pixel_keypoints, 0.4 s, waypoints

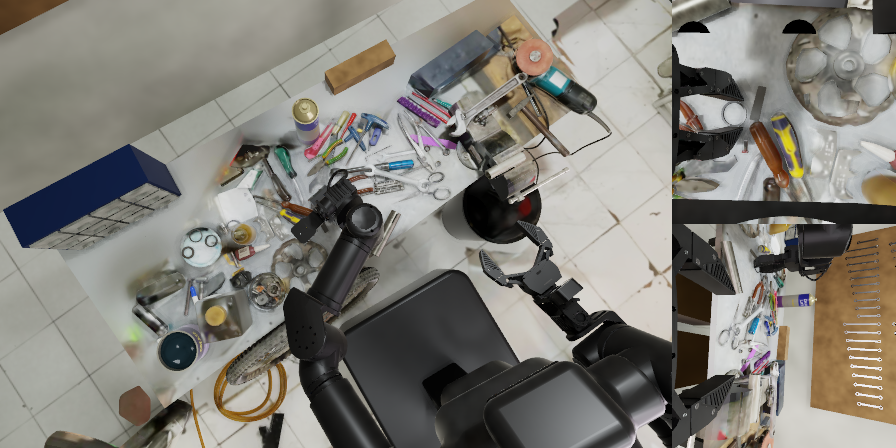R 386 19 960, -58 -73 35, 79 -61 3, 108. L -23 -39 1105, -1 6 100, -67 -74 4, 40. Camera 1110, 0 -9 -100

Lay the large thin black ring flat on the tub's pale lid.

L491469460485467464498487464
